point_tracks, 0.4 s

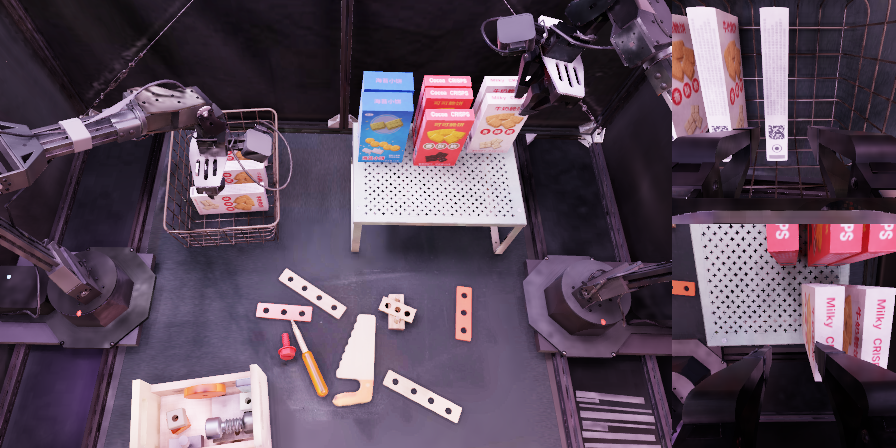R 304 -201 802, -27 44 86, 0 -89 45, 29. L -241 -82 965, -3 46 89, 8 89 -46, 39. Camera 957, 1 -44 -90
0: (571.7, 46.5, 0.699)
1: (524.0, 113.1, 0.790)
2: (518.8, 89.8, 0.813)
10: (200.9, 145.7, 0.859)
11: (213.4, 195.1, 0.952)
12: (214.6, 169.9, 0.979)

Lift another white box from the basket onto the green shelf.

0: (581.5, 59.4, 0.688)
1: (525.9, 123.4, 0.778)
2: (520.9, 99.2, 0.800)
10: (204.7, 147.1, 0.880)
11: (217.2, 195.1, 0.974)
12: (218.2, 169.9, 1.001)
